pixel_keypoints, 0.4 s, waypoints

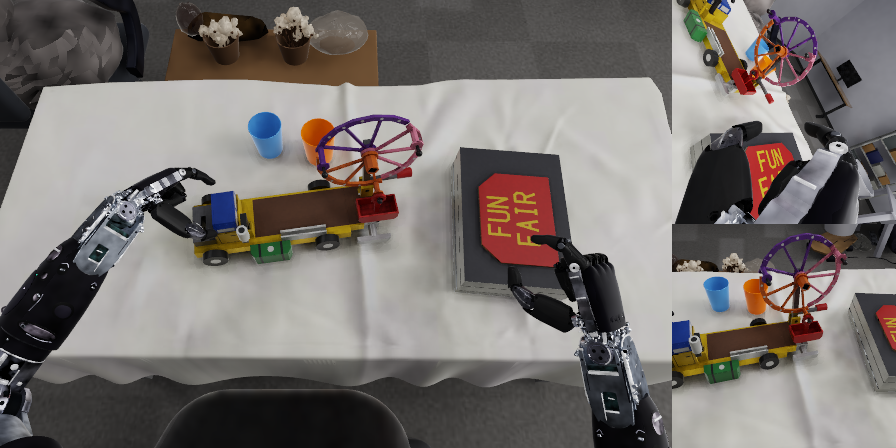R 257 44 608, -60 -60 52, 37 -79 -49, 44, tips 28 8 146, 17 74 142, 2 26 75, -14 30 76, -32 34 79. L -208 -28 746, 69 21 69, -15 -90 42, 86, tips -16 -5 142, -7 101 136, 6 33 70, 22 35 69, 39 39 69. Camera 772, 0 -42 -91

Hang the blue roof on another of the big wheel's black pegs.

R770643500675577502704519498t500500500i500499500m500500500 L318453525385438522389525520t500501500i500499500
